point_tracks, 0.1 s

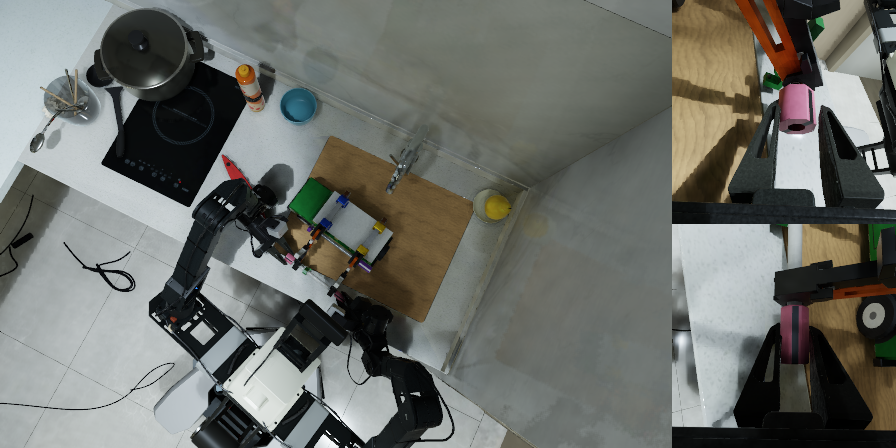R 17 209 1385, -42 -55 72, 56 -79 -27, 18. L -138 94 1402, 67 72 20, -57 66 -49, 24. Camera 1458, 1 -16 -99
0: (361.4, 327.5, 1.299)
1: (338.2, 302.8, 1.390)
2: (345.6, 292.9, 1.380)
10: (258.5, 227.0, 1.378)
11: (283.2, 262.3, 1.391)
12: (292.6, 251.7, 1.412)

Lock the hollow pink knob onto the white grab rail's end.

0: (361.4, 327.5, 1.299)
1: (340.0, 300.5, 1.388)
2: (343.9, 295.2, 1.383)
10: (259.5, 227.7, 1.378)
11: (286.7, 260.2, 1.397)
12: (290.9, 255.3, 1.407)
